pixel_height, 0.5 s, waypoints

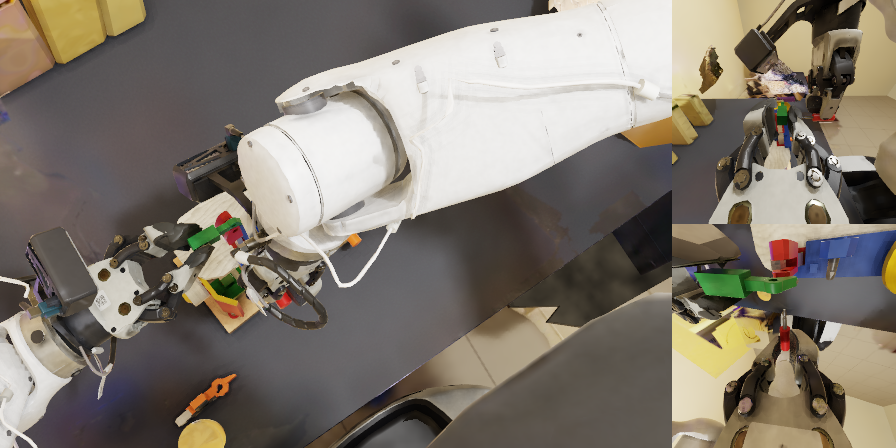R -59 712 131, -22 96 -19, 78 29 56, 12. L -134 685 170, 82 -13 55, 56 -1 -83, 13. Camera 1001, 0 96 27, 100 0 0

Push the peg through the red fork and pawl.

R272283291502503500488 L197243316500500500487
